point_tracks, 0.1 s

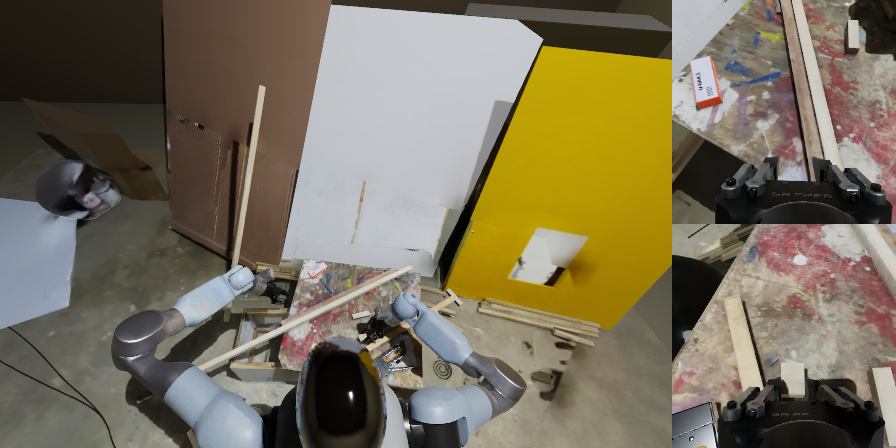R 122 499 1173, -49 65 58, -19 -73 66, 24. L -212 337 1197, 47 46 75, 31 71 -63, 36. Camera 1250, 0 -67 -75
0: (379.5, 325.5, 1.103)
1: (365.0, 342.4, 1.158)
2: (362.4, 332.3, 1.187)
10: (271.3, 291.7, 1.106)
11: (290.0, 304.5, 1.179)
12: (287.6, 293.5, 1.214)

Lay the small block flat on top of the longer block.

0: (379.3, 312.6, 1.108)
1: (364.2, 327.3, 1.171)
2: (363.0, 322.9, 1.184)
10: (271.3, 291.7, 1.107)
11: (290.0, 304.6, 1.179)
12: (287.6, 293.4, 1.215)
